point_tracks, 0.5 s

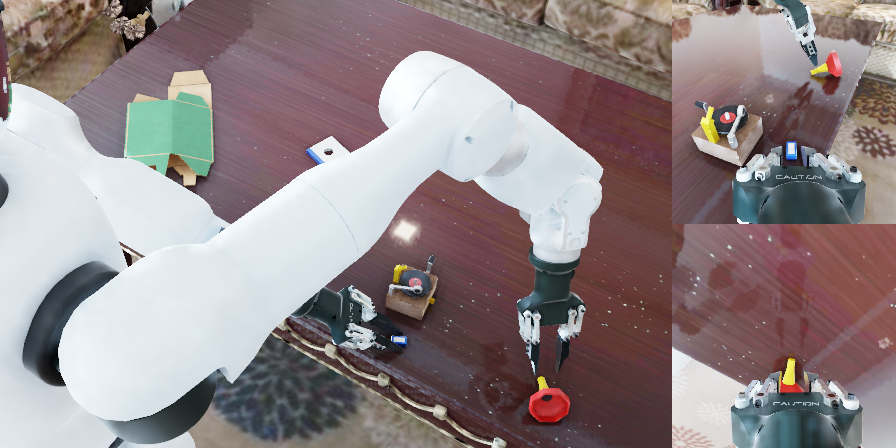R 310 210 1144, 5 91 42, 99 -9 7, 33. L 94 180 1209, 79 43 44, -7 77 -63, 27. Camera 1064, 0 -63 -78
0: (551.5, 296.1, 1.094)
1: (529.0, 368.8, 1.142)
2: (563.9, 365.1, 1.145)
10: (335.4, 310.7, 1.156)
11: (396.1, 353.1, 1.194)
12: (396.7, 326.8, 1.223)

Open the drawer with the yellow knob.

0: (547.5, 294.2, 1.089)
1: (525.5, 362.2, 1.147)
2: (550.1, 358.3, 1.153)
10: (316.1, 302.2, 1.137)
11: (375.7, 363.6, 1.157)
12: (381.0, 307.4, 1.219)
